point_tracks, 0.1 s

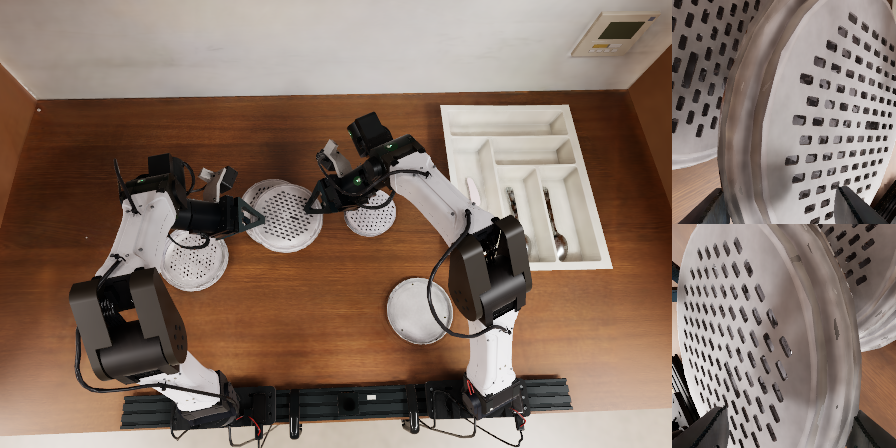R -39 -33 854, -74 39 54, 56 -9 83, 47. L -167 -4 844, 72 9 69, 69 -19 -69, 42. Camera 931, 2 -36 -93
0: (362.7, 181.8, 0.789)
1: (307.1, 209.1, 0.827)
2: (326.5, 207.0, 0.882)
10: (197.3, 215.6, 0.761)
11: (262.3, 218.9, 0.823)
12: (245.2, 225.0, 0.866)

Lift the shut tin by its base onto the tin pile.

0: (344.1, 166.9, 0.784)
1: (287.5, 195.2, 0.813)
2: (306.1, 194.0, 0.870)
10: (186.2, 198.0, 0.767)
11: (252.6, 201.1, 0.823)
12: (237.5, 206.8, 0.869)
